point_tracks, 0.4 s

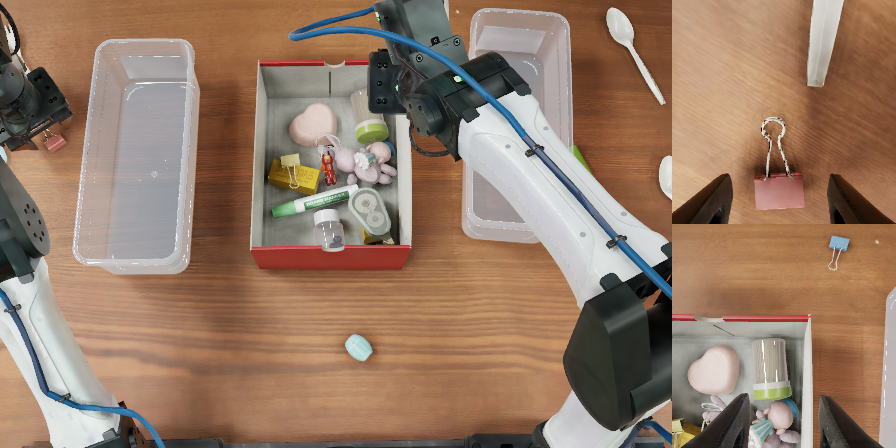R 79 -176 814, -9 -31 95, 100 -2 9, 33. L -409 -131 968, -3 26 97, 80 -57 17, 47. Camera 906, 0 -31 -95
0: (423.8, 87.6, 0.701)
1: (380.3, 75.7, 0.812)
2: (424.1, 75.6, 0.817)
10: (9.8, 93.6, 0.852)
11: (67.3, 118.6, 0.974)
12: (25.8, 144.3, 0.962)

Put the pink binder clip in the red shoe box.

0: (499.3, 107.2, 0.700)
1: (441.4, 95.3, 0.810)
2: (485.6, 89.4, 0.815)
10: (17.7, 102.1, 0.864)
11: (60.7, 137.6, 0.980)
12: (47.4, 145.8, 0.976)
